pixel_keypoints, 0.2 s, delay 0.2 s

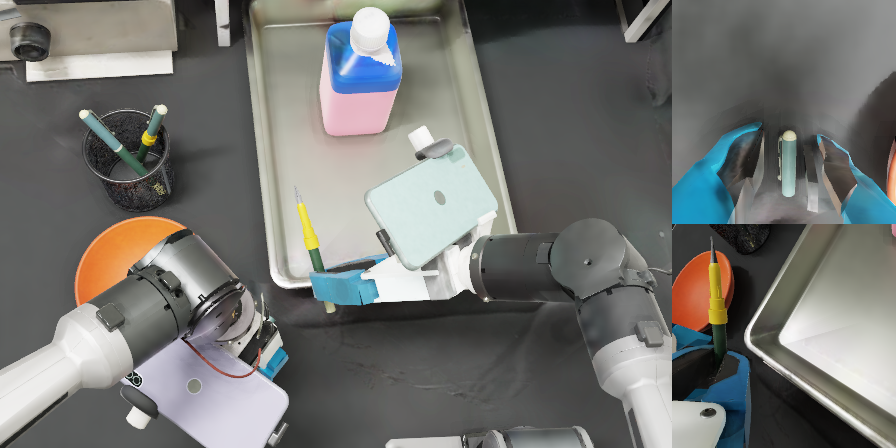R -10 61 789, -70 4 71, 66 -34 67, 9. L -95 144 855, -9 35 93, -84 -53 12, 19. Camera 866, 9 -36 -93

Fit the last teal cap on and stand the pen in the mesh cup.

R578588500484591504497580496 L415648505411677504425690506
